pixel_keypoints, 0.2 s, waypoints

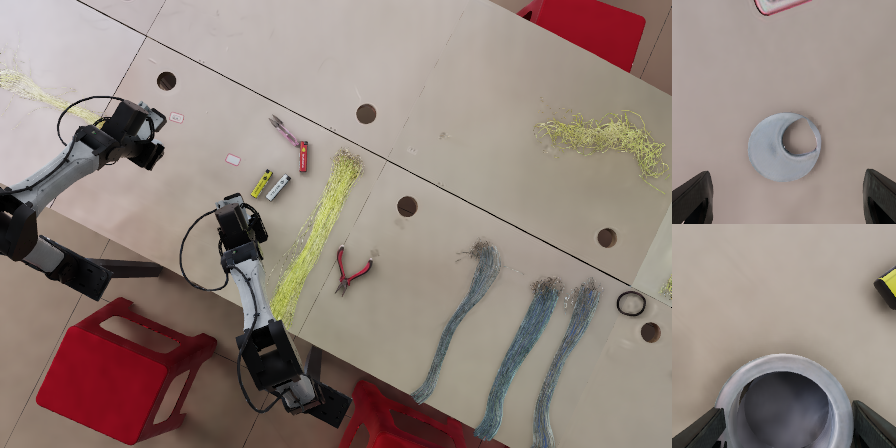R -234 3 1501, -16 -29 94, 93 -36 4, 59. L -468 -195 1482, 12 -12 99, 83 56 -3, 75. Camera 1523, 2 -8 -100

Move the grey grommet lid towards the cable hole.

R408525500401506501414497499 L291384501330402501296368501
